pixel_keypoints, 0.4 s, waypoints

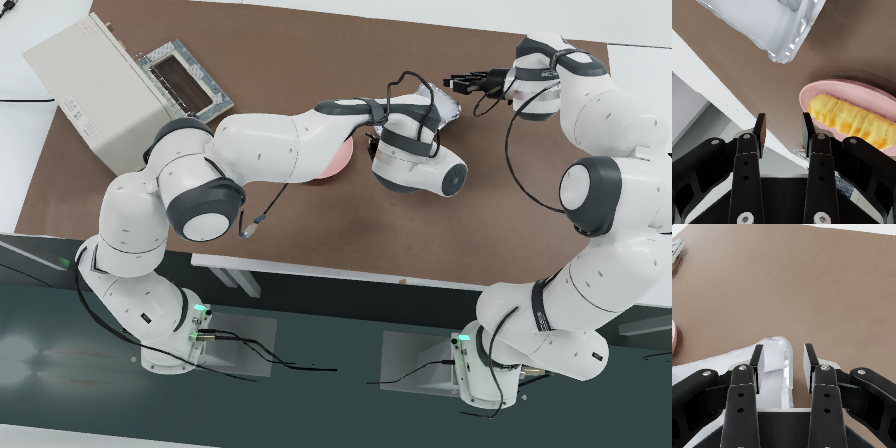R 310 -385 1261, -72 -25 64, 68 -44 59, 35. L 95 -240 1181, -40 -45 80, -45 86 26, 36. Camera 1166, 1 -32 -95

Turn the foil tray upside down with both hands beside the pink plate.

R656291499610290501619283498 L569390513540372505553351510
